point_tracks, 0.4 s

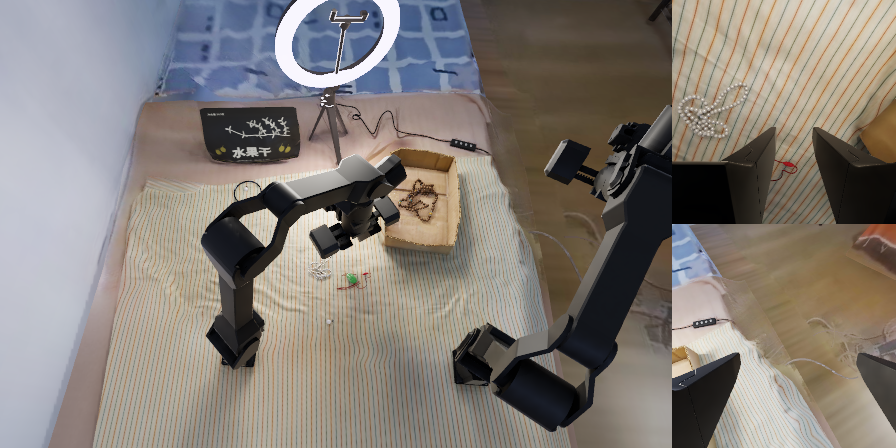R 447 -76 652, 39 -20 90, 84 46 -27, 86. L 39 38 863, -1 47 88, 87 -43 24, 27. Camera 831, 2 -48 -88
0: (623.1, 186.5, 0.544)
1: (572.0, 164.8, 0.666)
2: (637.3, 192.4, 0.638)
10: (357.0, 214.6, 0.757)
11: (362.8, 236.8, 0.868)
12: (344.6, 246.0, 0.857)

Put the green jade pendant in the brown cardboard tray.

0: (623.1, 186.6, 0.544)
1: (572.0, 165.0, 0.666)
2: (637.3, 192.5, 0.638)
10: (359.3, 242.4, 0.739)
11: (364.2, 260.0, 0.852)
12: (348.3, 273.3, 0.837)
